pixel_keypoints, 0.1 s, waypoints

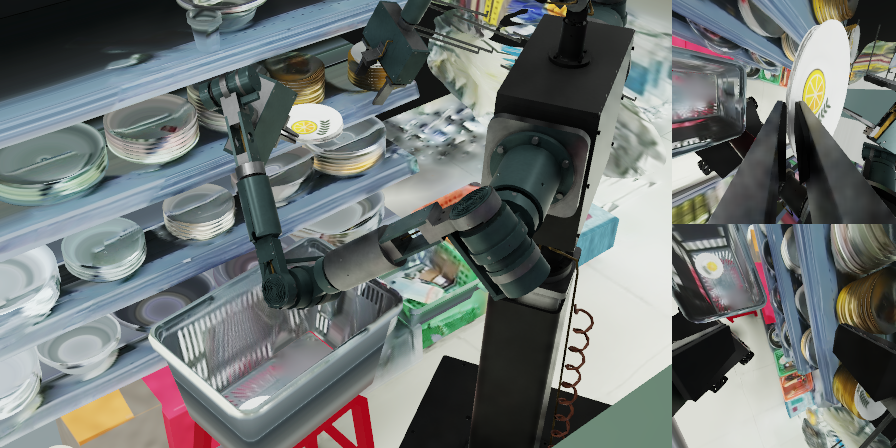R 71 -286 1915, -41 64 65, -39 -76 51, 80. L -88 -167 1777, 41 15 90, 42 -91 -4, 5. Camera 1086, 0 -80 -61

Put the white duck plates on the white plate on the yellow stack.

R565270451538353464508292436 L424344499456360499452374499
